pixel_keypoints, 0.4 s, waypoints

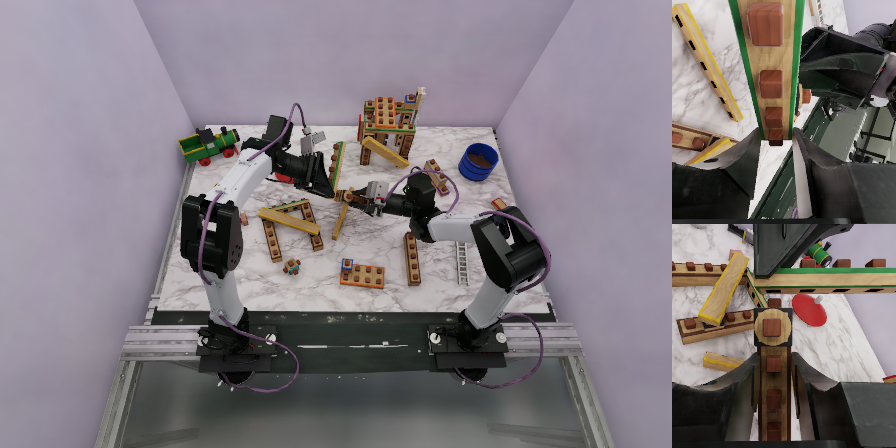R 51 -70 948, -96 -18 23, 20 -98 7, 31. L -23 -88 910, 82 20 54, 54 6 -84, 31. Camera 939, 2 -48 -87

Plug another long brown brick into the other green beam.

R560474500517468501519458499 L455435506495452522491453493
